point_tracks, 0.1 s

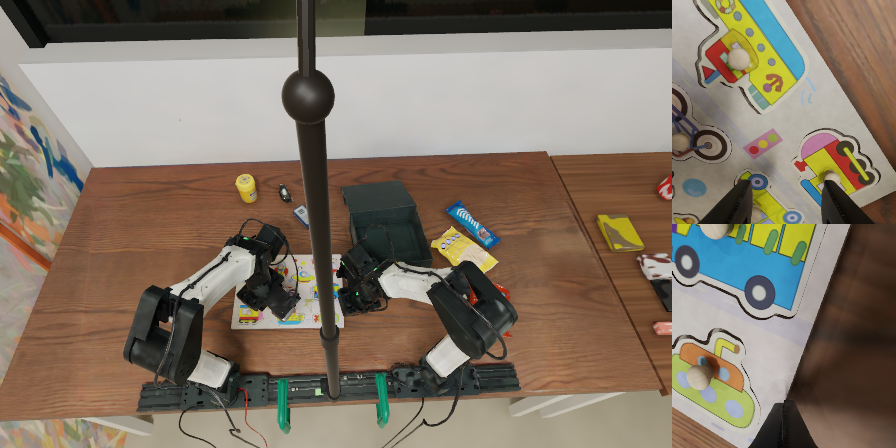R 28 226 1026, -37 50 78, 88 -6 46, 0. L -177 197 981, 0 58 82, -58 66 -47, 32. Camera 997, 0 -57 -82
0: (366.3, 292.8, 0.933)
1: (343.3, 309.7, 1.022)
2: (349.8, 308.5, 1.031)
10: (258.3, 279.9, 0.883)
11: (259.1, 309.4, 0.969)
12: (272.9, 293.9, 0.993)

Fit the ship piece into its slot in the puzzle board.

0: (364.6, 278.3, 0.888)
1: (337.5, 293.3, 0.978)
2: (344.1, 292.1, 0.988)
10: (242.4, 272.7, 0.869)
11: (247.2, 301.8, 0.958)
12: (258.7, 284.2, 0.982)
